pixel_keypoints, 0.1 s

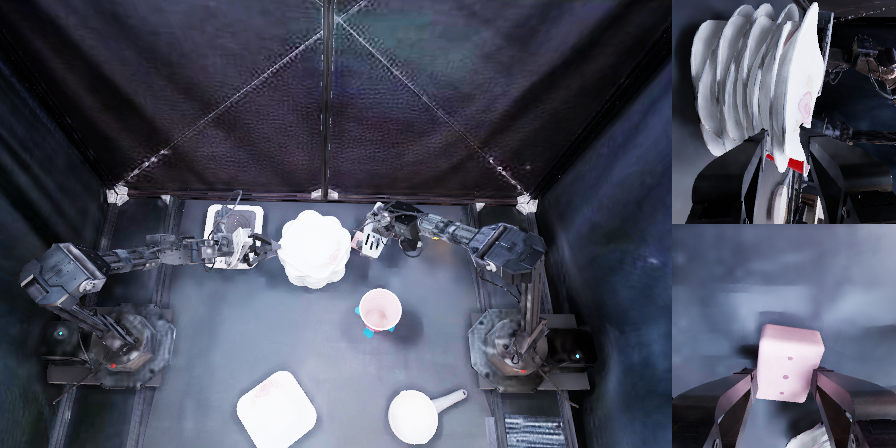R 76 48 1335, -26 35 90, -30 86 -42, 37. L -150 62 1199, 88 -2 47, 40 -48 -78, 23. Camera 1243, 3 -43 -90

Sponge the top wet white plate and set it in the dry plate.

R544502489530520484528530496 L396541502447534503442543499
